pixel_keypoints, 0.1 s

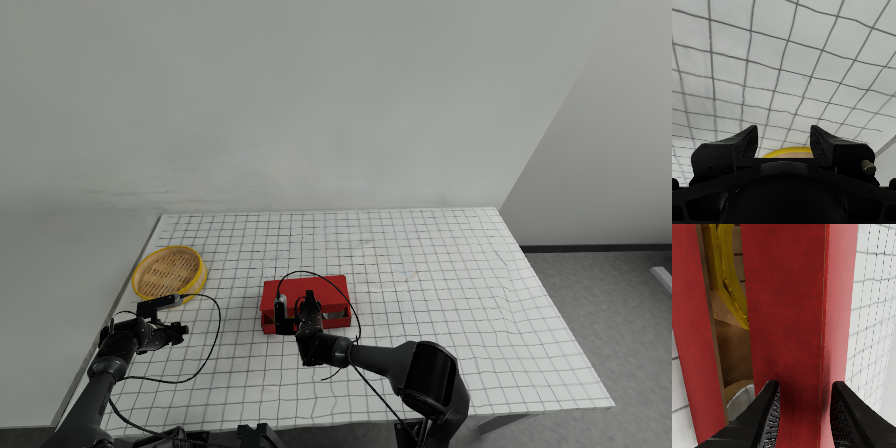R -75 243 850, -10 -8 99, -4 -100 -9, 26. L -454 308 795, -13 39 91, -95 21 -22, 54. Camera 910, 2 -68 -73

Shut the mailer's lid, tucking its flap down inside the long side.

R477652509477635507476617508 L313667500316677499349663501
